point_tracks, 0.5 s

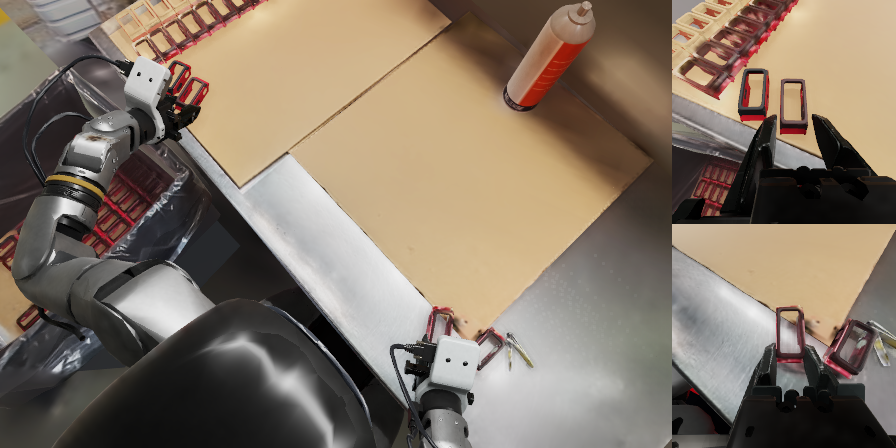R 143 170 653, 15 -47 87, 98 21 -5, 27. L -246 -193 750, 34 -48 81, 90 42 -13, 37. Camera 693, 0 -26 -96
0: (440.9, 414.3, 0.549)
1: (420.5, 340.2, 0.654)
2: (453.5, 347.8, 0.652)
10: (133.5, 128.6, 0.653)
11: (199.9, 111.9, 0.746)
12: (169.8, 98.5, 0.753)

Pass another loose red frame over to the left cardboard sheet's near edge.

0: (446.5, 418.7, 0.516)
1: (428.8, 340.9, 0.621)
2: (453.7, 346.7, 0.620)
10: (119.2, 125.3, 0.620)
11: (194.2, 110.0, 0.712)
12: (155.8, 92.8, 0.721)
